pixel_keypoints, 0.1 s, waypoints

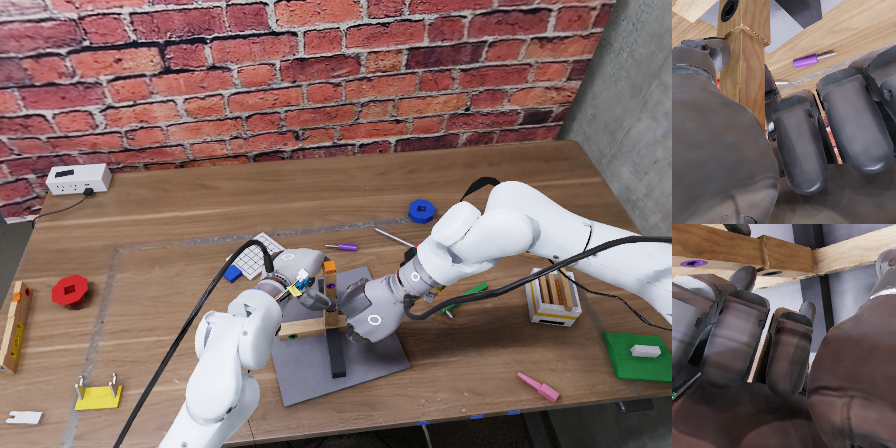R 57 159 852, -16 -2 99, 87 -47 13, 57, tips -65 -132 232, -61 -200 233, -26 -147 132, -5 -150 127, 11 -158 120. L -8 129 855, 26 59 76, -18 -75 64, 18, tips -70 154 215, -69 181 215, -34 149 119, -14 153 120, 4 157 115. Camera 873, 0 -65 -76

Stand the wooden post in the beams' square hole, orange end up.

R547653500511646500550614501t500500500i500501500r500500500 L476558507495603499496616512t500500500i500500500m500500500l500500500
